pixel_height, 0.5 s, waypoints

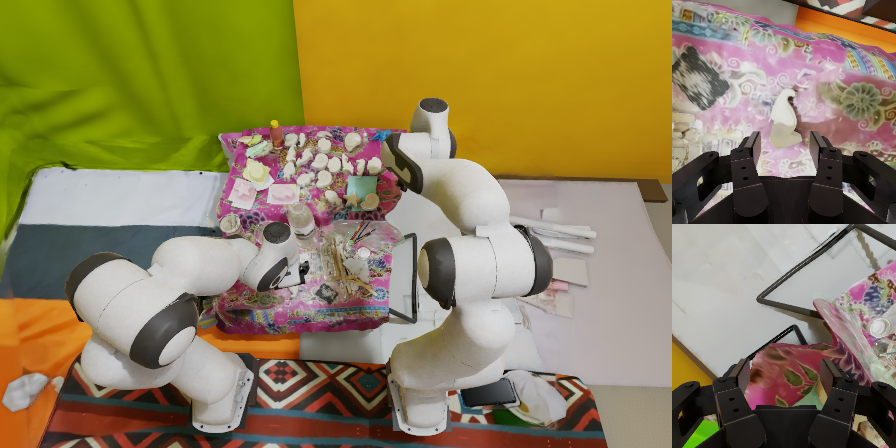R 247 982 695, 1 100 0, -67 1 -74, 62. L -145 1148 425, 0 100 0, -97 0 -23, 45. Camera 1231, 0 88 48, 100 0 0

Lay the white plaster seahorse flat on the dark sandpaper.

R410181248500500501499 L293285024500500500501
